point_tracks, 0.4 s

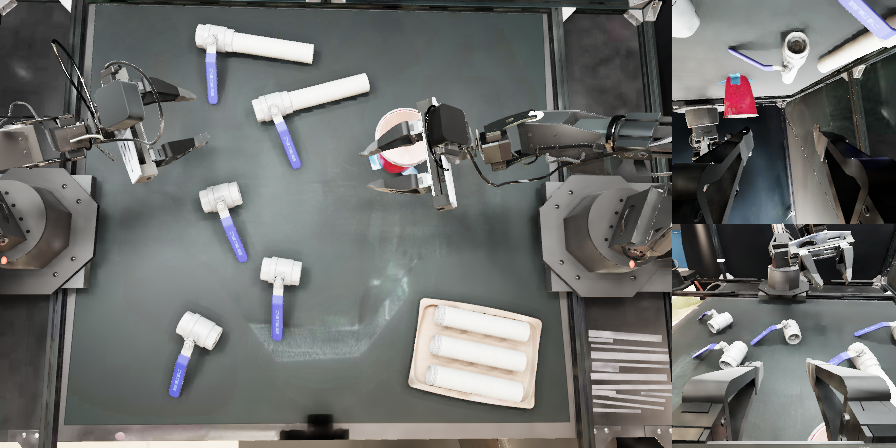R 51 -78 729, -94 18 30, -13 -97 18, 40. L -204 -153 738, 82 -27 51, -33 -95 2, 54. Camera 863, 4 -15 -99
0: (456.4, 150.3, 0.693)
1: (374.7, 189.4, 0.724)
2: (368.6, 149.4, 0.735)
10: (107.5, 132.5, 0.677)
11: (186.2, 93.7, 0.739)
12: (202.6, 142.0, 0.737)

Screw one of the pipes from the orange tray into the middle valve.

0: (471.2, 194.9, 0.704)
1: (389.0, 228.4, 0.737)
2: (384.9, 188.5, 0.749)
10: (113.4, 146.1, 0.692)
11: (189.7, 109.0, 0.759)
12: (205.4, 156.7, 0.756)
